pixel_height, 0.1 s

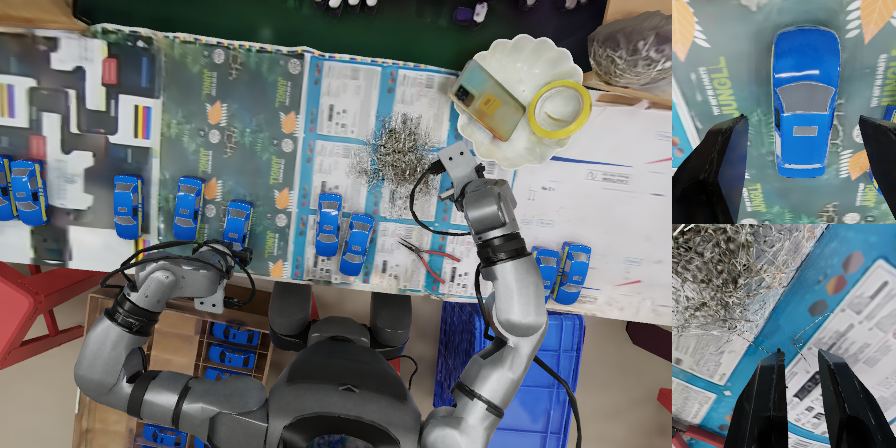R 227 775 -75, -1 100 -1, 89 1 45, 18. L -196 738 -182, 1 100 -1, -98 1 20, 61. Camera 804, 0 98 -18, 100 0 0

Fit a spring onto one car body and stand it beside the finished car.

R455190022499500499499 L230248054500499501499
